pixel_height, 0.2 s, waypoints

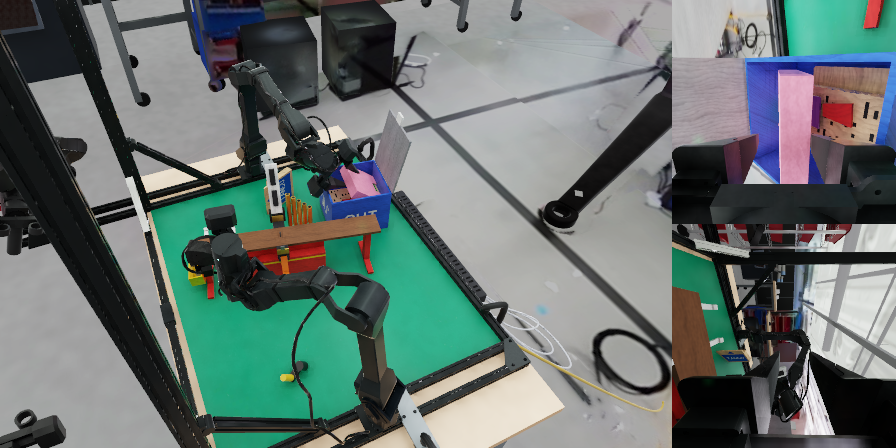R -258 761 769, -28 -4 96, 3 -100 -3, 33. L 42 896 1062, 74 64 20, -62 77 -16, 50. Camera 1052, 0 71 70, 100 0 0

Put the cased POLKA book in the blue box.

R222216292499499500502 L349178158500500501499
